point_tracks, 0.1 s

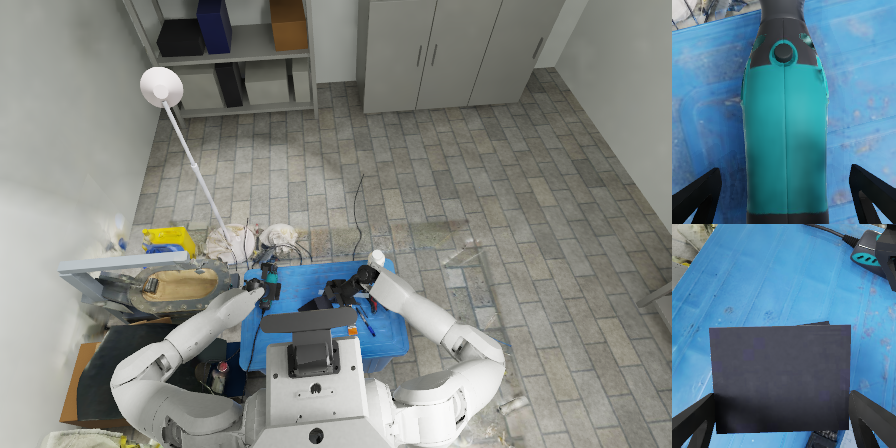R -24 297 1416, -67 58 46, -40 -80 44, 79. L -275 268 1542, 8 16 98, 99 13 -10, 79. Camera 1456, -1 -56 -83
0: (351.6, 287.2, 1.361)
1: (334.9, 315.6, 1.394)
2: (324.4, 291.9, 1.437)
10: (260.3, 290.2, 1.424)
11: (280.2, 291.8, 1.537)
12: (256.6, 288.2, 1.547)

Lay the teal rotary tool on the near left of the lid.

0: (353.4, 287.4, 1.356)
1: (335.3, 315.0, 1.388)
2: (325.9, 292.5, 1.429)
10: (260.9, 289.5, 1.431)
11: (280.6, 290.7, 1.544)
12: (257.3, 287.3, 1.554)
